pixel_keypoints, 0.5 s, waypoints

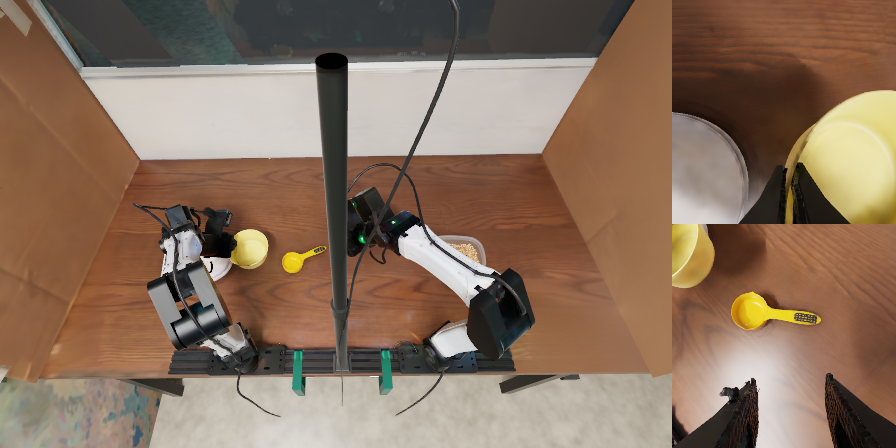R 15 44 901, -52 18 84, 74 -40 54, 38. L -305 60 987, 32 3 95, 94 6 -32, 7. Camera 959, -1 -56 -83

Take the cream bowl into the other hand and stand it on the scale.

R545523491511541493523529489 L347532515378529517374529513
